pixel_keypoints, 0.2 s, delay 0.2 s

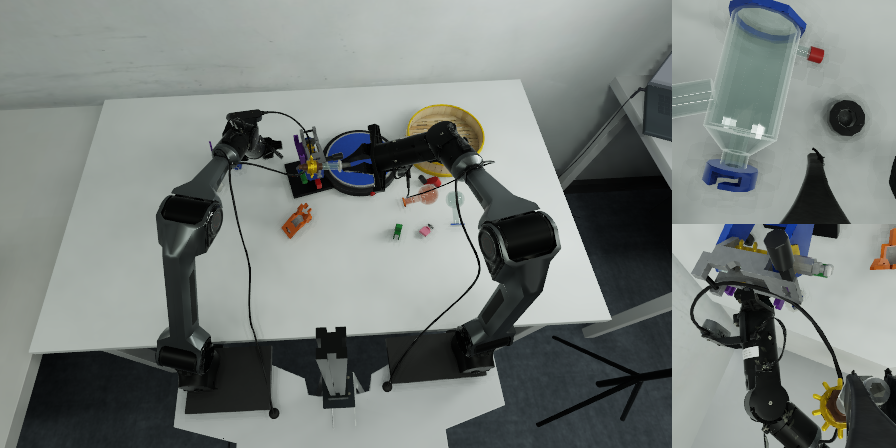R 29 -132 869, -83 12 55, 8 99 -9, 14. L -214 -198 1079, -2 0 100, 99 -11 2, 40. Camera 924, -1 -46 -89

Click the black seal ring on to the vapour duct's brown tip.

R561395500512405499513419501 L419377508439387507415390507
